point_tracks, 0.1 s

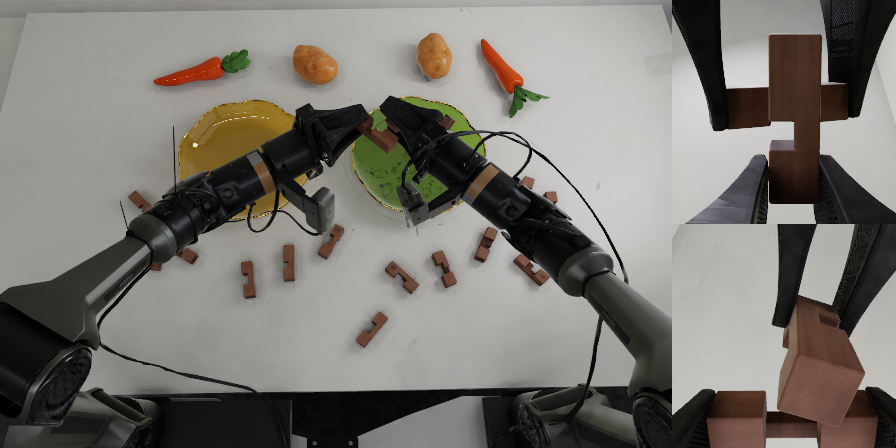R 77 -137 650, -71 -64 29, -24 -17 -96, 60. L 27 -133 651, 85 -48 20, 0 38 93, 18. Camera 850, 0 -37 -93
0: (467.4, 175.5, 0.615)
1: (398.6, 129.6, 0.688)
2: (390.9, 106.6, 0.611)
10: (275.8, 164.1, 0.626)
11: (356.0, 129.8, 0.668)
12: (357.2, 113.4, 0.633)

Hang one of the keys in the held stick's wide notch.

0: (468.8, 175.3, 0.606)
1: (398.5, 125.0, 0.671)
2: (392.7, 105.8, 0.604)
10: (277.9, 165.1, 0.630)
11: (359.1, 129.4, 0.663)
12: (360.0, 120.1, 0.643)
